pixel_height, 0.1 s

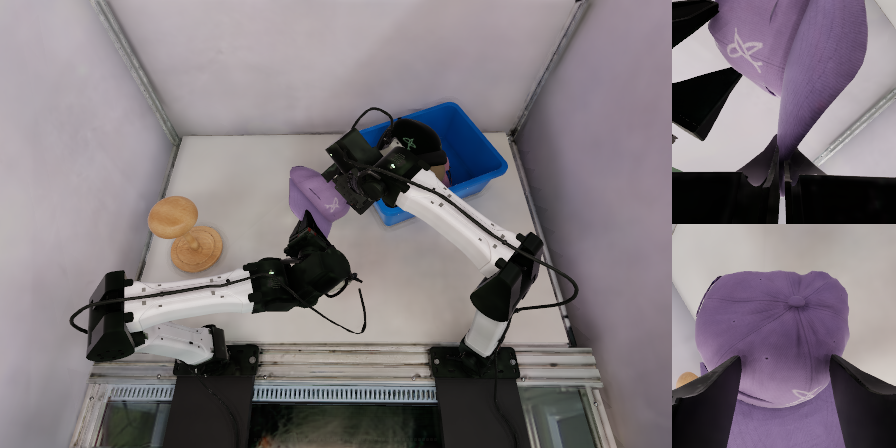R -4 682 500, -15 75 64, 67 55 -49, 65. L -76 678 420, 12 34 93, -73 66 -15, 2. Camera 965, -2 86 51, 100 3 0

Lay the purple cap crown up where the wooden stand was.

R353189312504496497500 L308218286501499498498
